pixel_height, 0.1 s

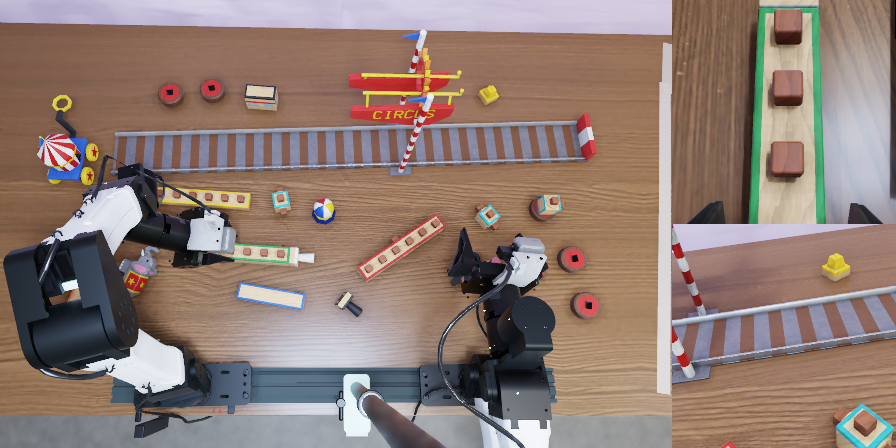R 277 750 196, 3 24 97, 99 12 -6, 96. L -178 851 202, 69 72 -4, -7 2 -100, 45. Camera 912, 2 96 28, 100 -2 0

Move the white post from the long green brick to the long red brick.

R492238162 L230249064497499498499
